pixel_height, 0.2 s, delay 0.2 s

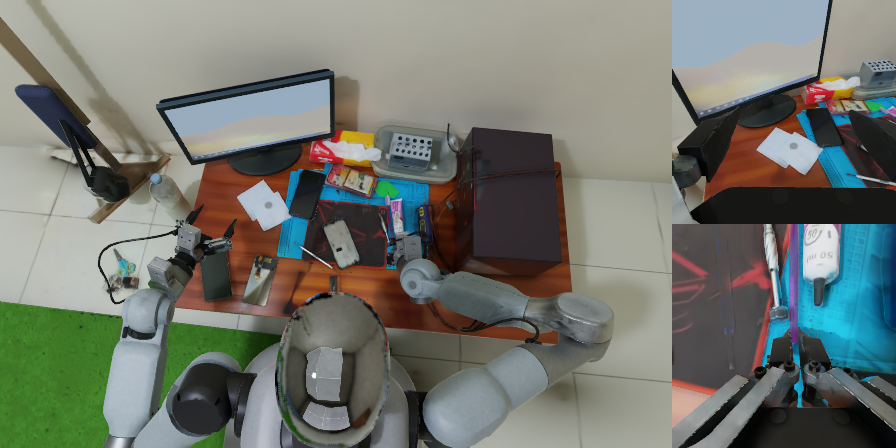R 207 1294 418, -6 85 53, 99 0 12, 6. L -277 1031 428, 36 27 89, 93 0 -38, 92. Camera 1308, 2 93 36, 100 -2 0

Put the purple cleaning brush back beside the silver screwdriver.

R395249016499500500514
